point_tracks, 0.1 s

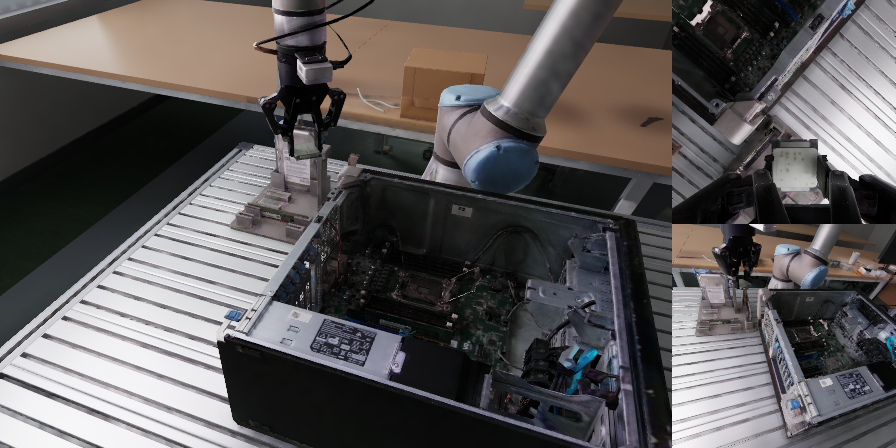R -53 -129 841, 0 82 58, -94 20 -29, 43. Camera 604, 1 -81 -59
0: (301.7, 76.1, 0.771)
1: (322.0, 144.1, 0.850)
2: (286.2, 149.9, 0.832)

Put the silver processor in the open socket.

0: (341.3, 93.4, 0.715)
1: (345.6, 165.1, 0.791)
2: (335.5, 169.9, 0.779)
